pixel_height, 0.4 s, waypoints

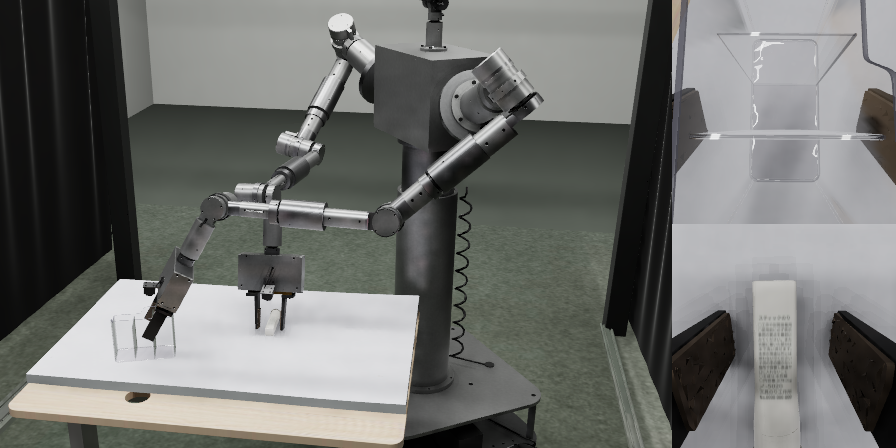R -153 848 1652, -3 96 -28, -99 0 12, 50. L -401 794 1540, -49 87 -9, -17 1 99, 78. Base. Camera 866, 0 34 94, 100 0 0

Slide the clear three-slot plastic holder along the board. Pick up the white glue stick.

R270323018500499500465 L151325072500500500479 B500500500
